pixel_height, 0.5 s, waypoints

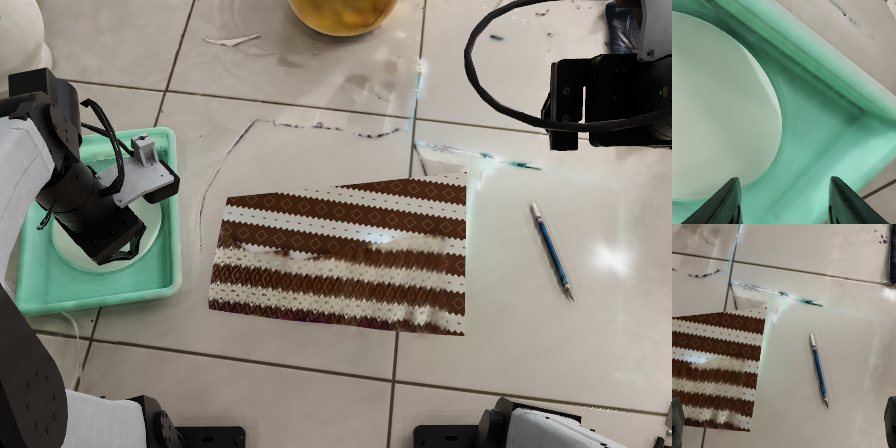R 242 394 275, -1 88 48, 100 -1 3, 98. L -264 635 249, 2 100 0, 70 -2 -71, 42. Camera 718, 1 92 39, 100 -1 0

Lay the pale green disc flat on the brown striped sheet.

L137257017498504501499
